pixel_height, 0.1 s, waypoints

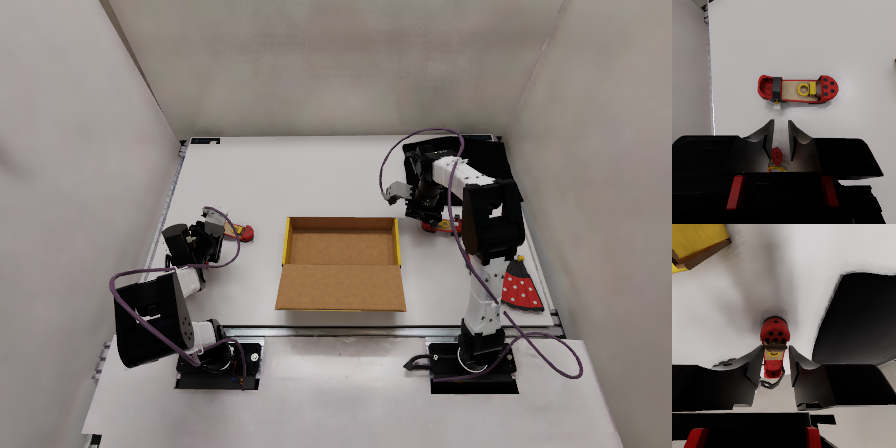R 267 898 600, 1 100 7, 19 -7 98, 35. L -369 888 526, 3 49 87, 94 28 -18, 24. Camera 946, -2 84 54, 100 2 0

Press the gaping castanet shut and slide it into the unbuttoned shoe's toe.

R435219053500501500493 L212240058500500500500
